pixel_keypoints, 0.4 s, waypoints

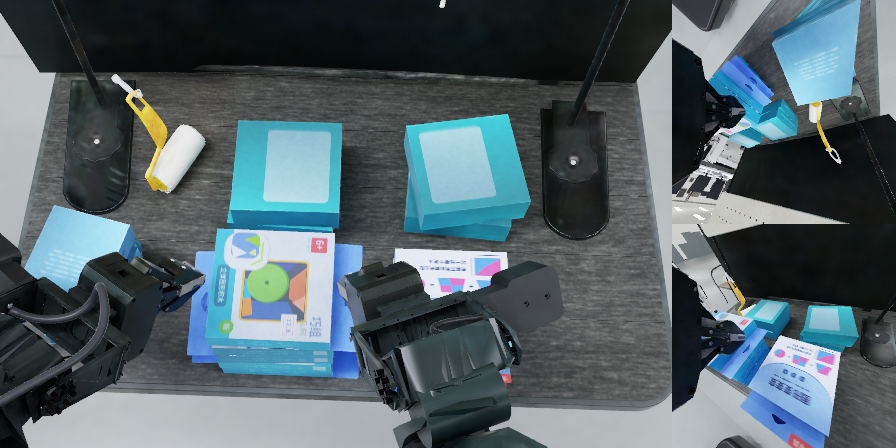R 19 60 795, -28 -19 94, 23 94 26, 0. L -144 51 800, 47 -24 85, 35 -83 -43, 0. Camera 907, 0 -42 -91

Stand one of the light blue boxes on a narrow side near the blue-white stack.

R570642495524568496529597496 L252634492344557494339582494
